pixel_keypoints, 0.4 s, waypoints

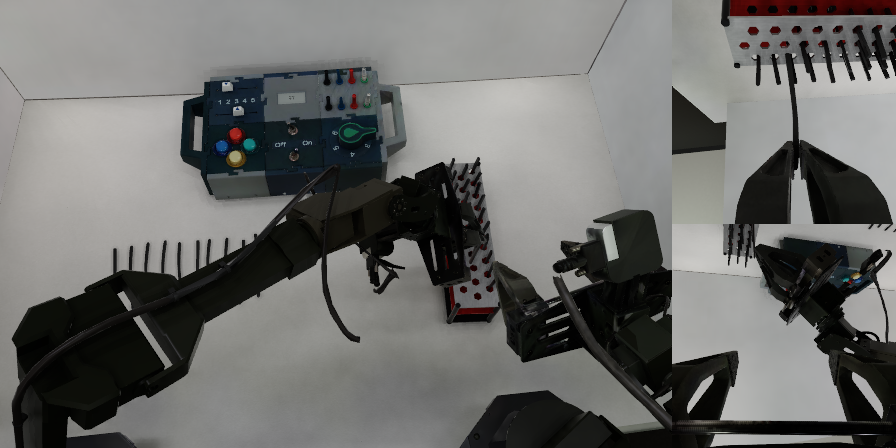R 200 39 582, -28 -44 85, -95 27 -18, 71. L 190 17 779, 67 21 71, -8 -93 35, 3. Camera 931, -2 -43 -90

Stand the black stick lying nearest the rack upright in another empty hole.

R781665499 L598488504646508501648527503
